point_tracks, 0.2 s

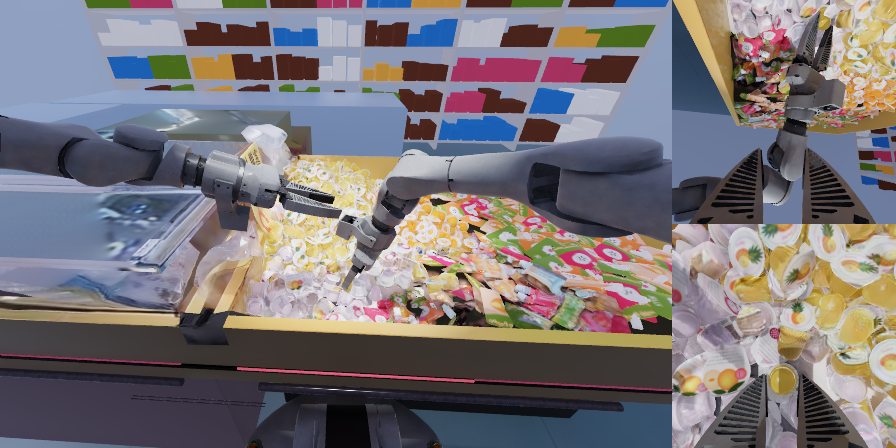R 38 167 802, -29 71 64, 45 -49 75, 41. L -11 -38 558, 91 21 35, -21 -49 84, 55. Base. Camera 610, 0 -84 -55
0: (363.4, 254.9, 0.725)
1: (344.5, 287.5, 0.779)
2: (353.0, 274.0, 0.825)
10: (272.4, 190.7, 0.516)
11: (327.2, 197.8, 0.589)
12: (334.3, 213.7, 0.526)
base: (0.000, 0.000, 0.000)

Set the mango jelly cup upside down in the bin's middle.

0: (364.8, 246.4, 0.709)
1: (345.5, 280.3, 0.764)
2: (354.2, 266.9, 0.810)
10: (272.5, 190.7, 0.516)
11: (327.2, 197.7, 0.590)
12: (334.4, 213.8, 0.525)
